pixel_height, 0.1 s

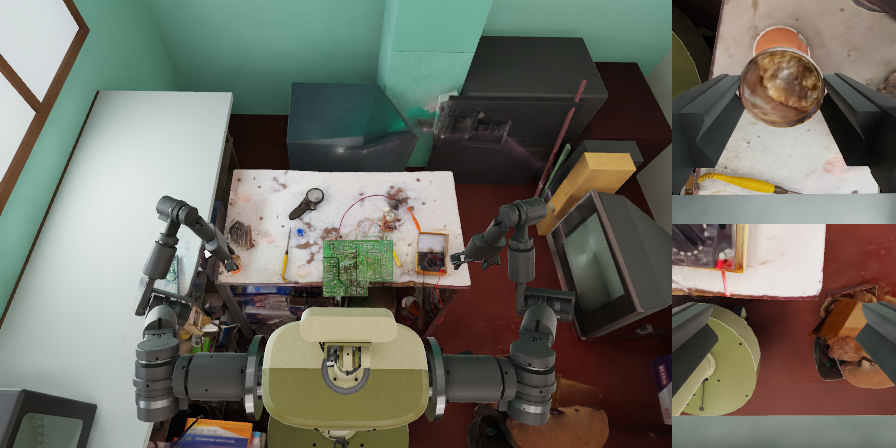R 453 1240 538, 0 100 0, 100 0 -1, 78. L -347 1307 591, 14 99 5, -34 0 94, 47. Camera 1375, 1 87 49, 100 -1 0

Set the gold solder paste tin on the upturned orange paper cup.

L231261064500500500456
